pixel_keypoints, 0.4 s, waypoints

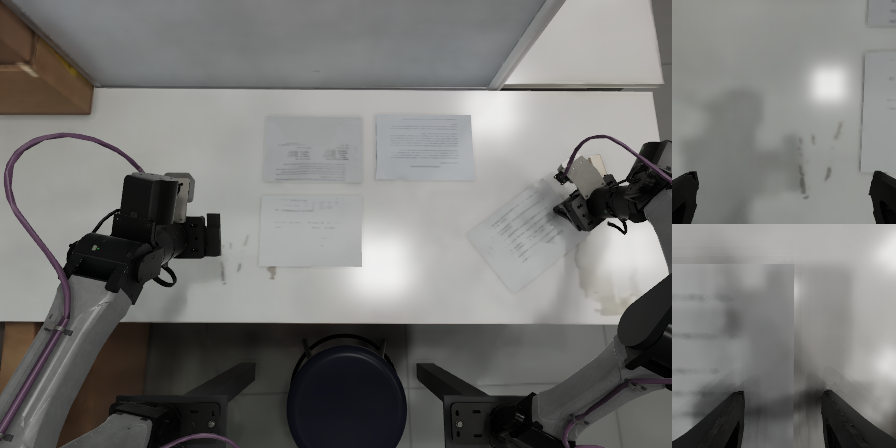R 477 -41 879, -16 -2 99, 81 -58 11, 40. L -253 7 734, 0 -16 99, 100 1 0, 88. Camera 871, 0 -19 -98

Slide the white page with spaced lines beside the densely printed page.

R776468497726475500733466495 L326527500387506500322506500
